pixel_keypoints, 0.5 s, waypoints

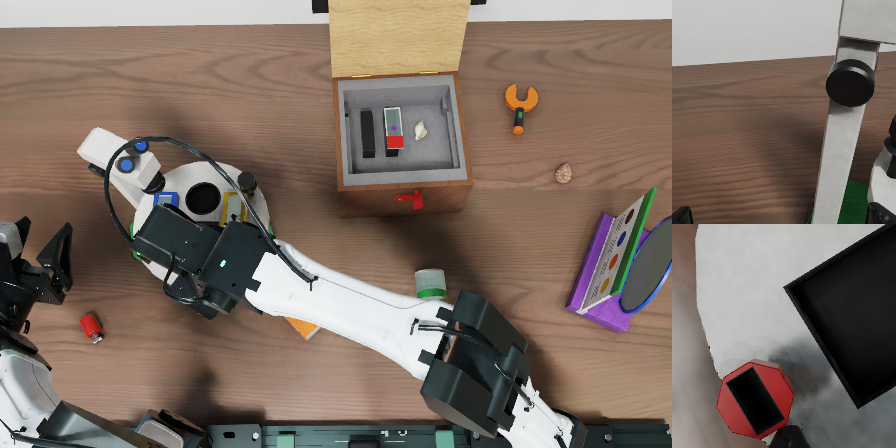R -180 69 793, -34 11 93, 53 -80 29, 0. L -381 7 753, 16 -82 55, 99 13 -9, 56. Camera 914, -2 -35 -94

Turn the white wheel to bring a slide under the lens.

R351569504339582504347564504 L167631496236512495185500495
